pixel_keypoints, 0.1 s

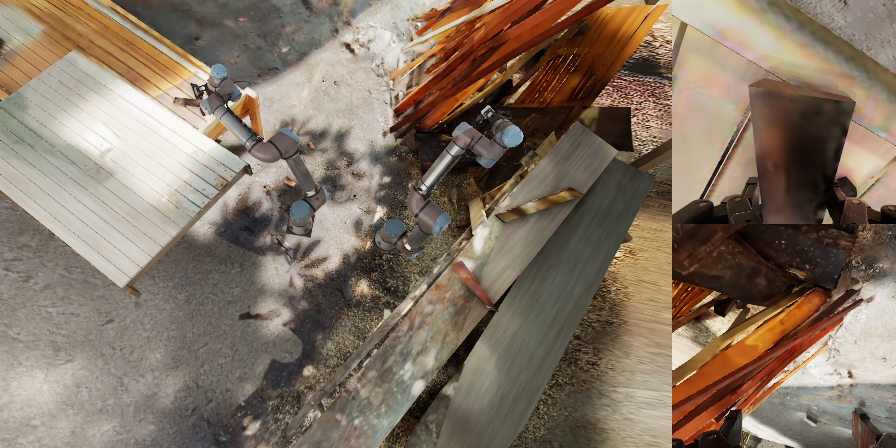R 716 -512 1687, 3 -55 84, -95 24 20, 88. L -752 -711 2124, -47 28 84, -13 92 -38, 56. Camera 1822, 8 -36 -93

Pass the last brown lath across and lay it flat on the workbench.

R660350500663333500639343500 L378300488373321492375314485
